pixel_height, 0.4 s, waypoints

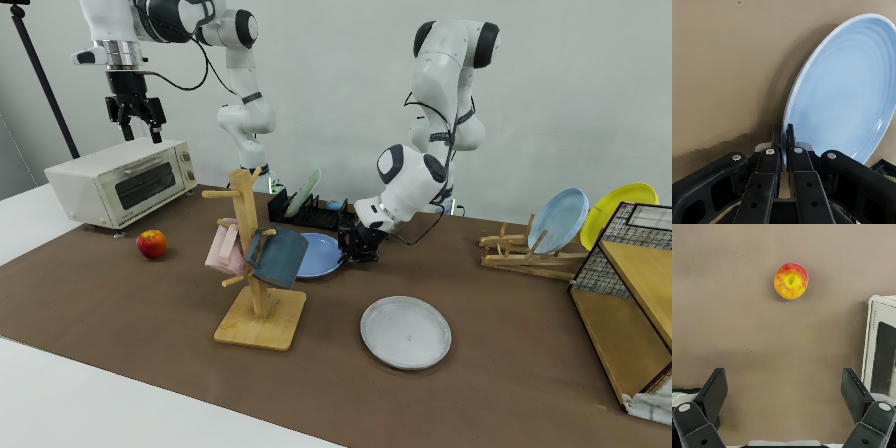R -481 221 781, 0 100 -6, -94 3 33, 88. L 18 507 675, -55 82 16, -79 -58 21, 5. Camera 529, 0 51 86, 100 0 0

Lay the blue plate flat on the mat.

R144142308 L342260023500500500517
